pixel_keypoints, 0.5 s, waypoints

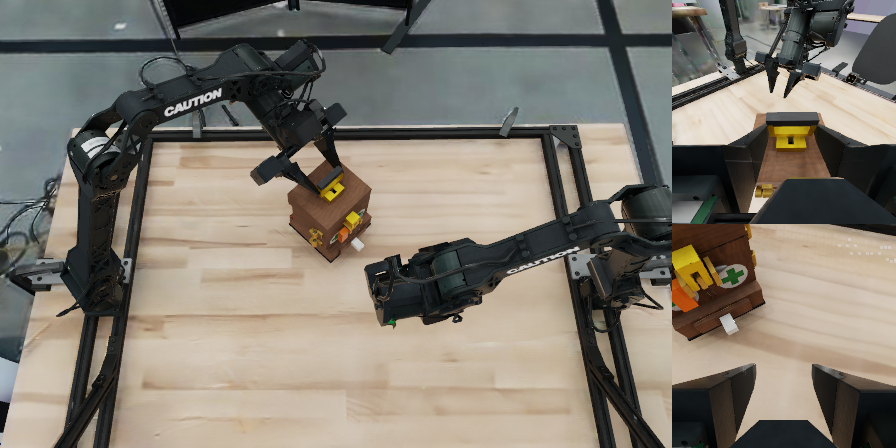R 128 56 971, -18 -24 95, 96 -25 12, 44. L -17 -77 938, 61 76 21, -70 65 -31, 52. Camera 1022, -1 -42 -91

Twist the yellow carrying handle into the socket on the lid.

R596581500556553501588541500 L445356514484446520496430506
